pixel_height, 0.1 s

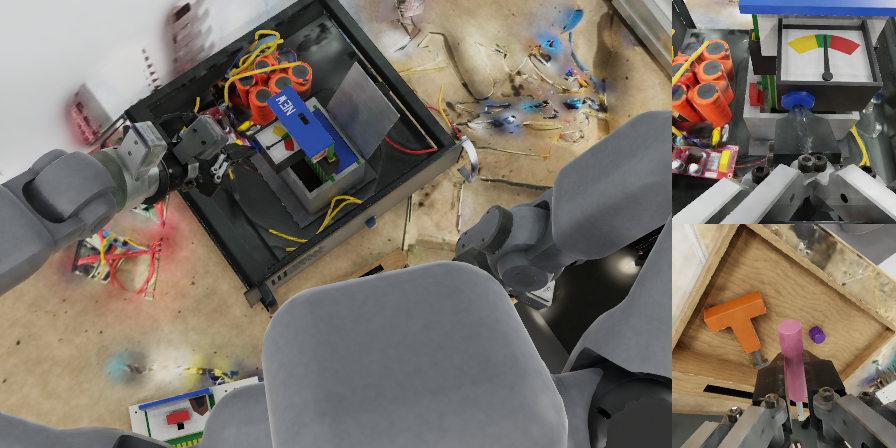R 99 1217 221, -43 90 -11, -24 -23 -94, 13. L -119 1087 431, 61 65 45, 59 0 -81, 0. Camera 1293, 0 96 28, 100 0 0

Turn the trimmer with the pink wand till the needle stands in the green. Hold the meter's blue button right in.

R406322064501494499487
